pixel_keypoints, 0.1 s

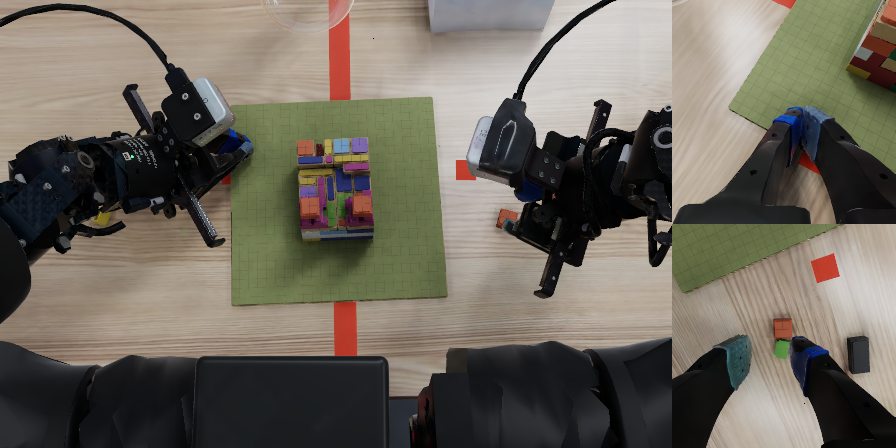R 155 -11 829, -35 15 93, 35 -89 28, 23. L -84 -70 897, 70 -21 69, 50 83 -26, 0. Camera 849, -1 -29 -96

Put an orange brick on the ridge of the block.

R775440513684509511696449509 L302419500415400500405374500
